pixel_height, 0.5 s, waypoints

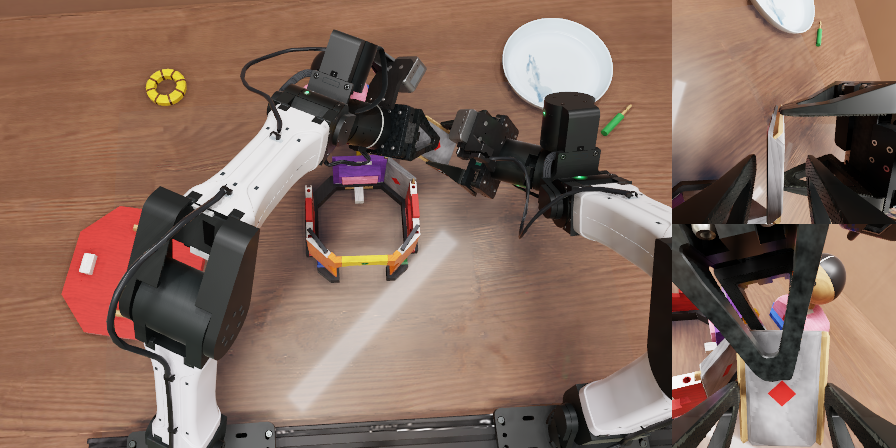R 139 735 373, -78 42 46, 37 -29 88, 57. L 110 720 376, 77 62 13, 60 -65 -46, 34. Camera 850, -2 94 33, 100 2 0

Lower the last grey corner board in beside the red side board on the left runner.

R442146115500500500460 L423134134502498501499
